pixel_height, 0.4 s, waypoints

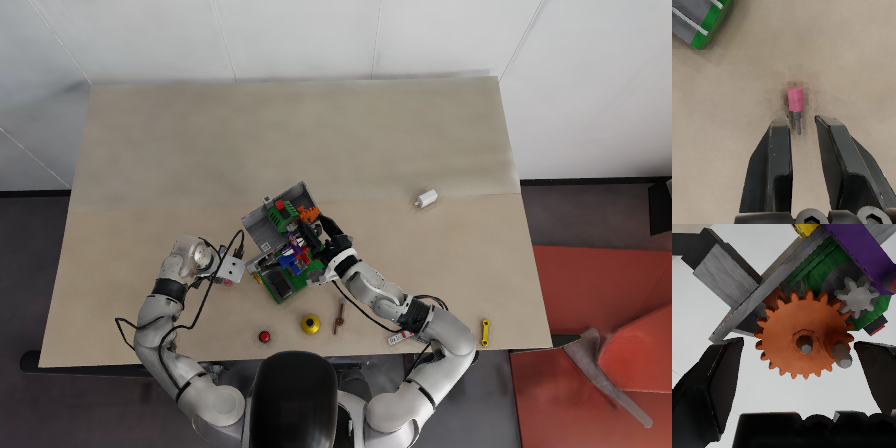R -41 838 351, -58 4 81, -61 -69 -40, 66. L -262 1044 293, 18 98 -5, -30 0 -95, 15. Camera 1092, 1 92 38, 100 -1 0

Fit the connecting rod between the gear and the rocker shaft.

R376257198467505472499 L222277048500500500501
